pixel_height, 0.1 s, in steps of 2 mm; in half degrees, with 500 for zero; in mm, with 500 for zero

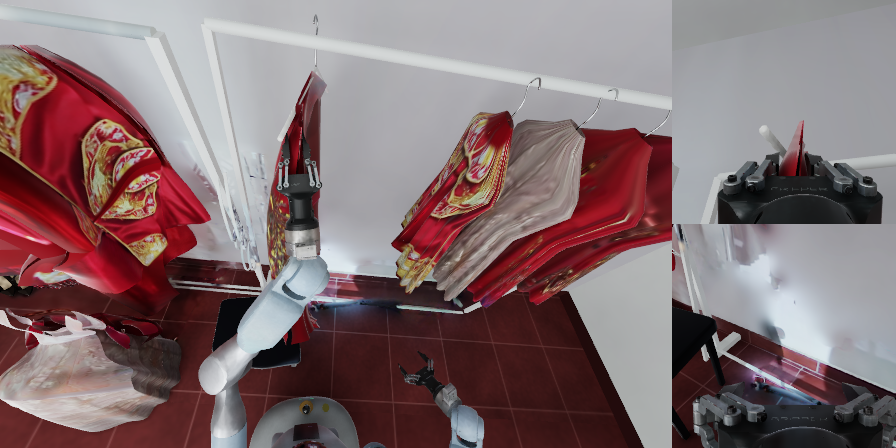R 442 1183 126, -38 57 72, 88 -1 47, 104. L -47 321 426, -14 -69 71, 98 0 19, 28. Camera 1922, 9 83 56, 99 -11 0

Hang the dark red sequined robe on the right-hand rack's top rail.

L293139800501499501472
